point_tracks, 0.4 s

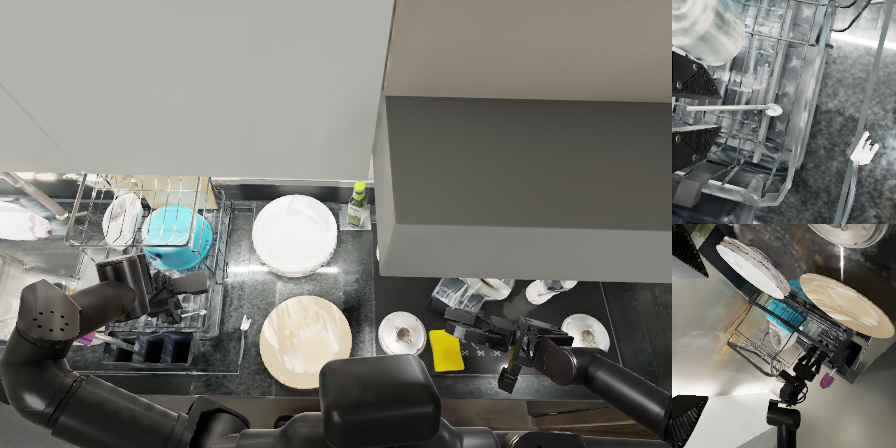R 251 223 1076, -95 -25 19, -23 12 -97, 98. L -426 239 1207, -1 44 90, 22 88 -42, 24. Camera 1279, 1 -43 -90
0: (492.2, 332.1, 1.052)
1: (441.1, 309.9, 1.132)
2: (441.0, 325.7, 1.019)
10: (161.9, 300.4, 1.099)
11: (177.5, 321.2, 1.197)
12: (176.4, 305.2, 1.216)

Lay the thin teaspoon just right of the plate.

0: (492.2, 332.1, 1.052)
1: (441.1, 310.0, 1.132)
2: (441.0, 325.7, 1.019)
10: (163.5, 300.8, 1.107)
11: (178.9, 321.4, 1.206)
12: (177.8, 305.4, 1.224)
